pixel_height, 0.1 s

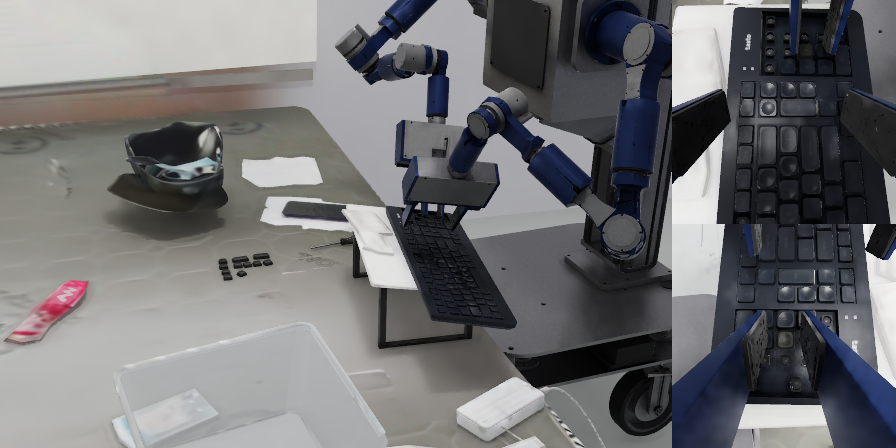R 190 753 1722, -6 84 -54, -98 -16 -15, 25. L 177 740 1648, -20 81 55, 98 15 14, 86. Camera 914, 0 41 91, 100 0 0

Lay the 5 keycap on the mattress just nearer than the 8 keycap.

R432212158500500500501 L428221171502503500501
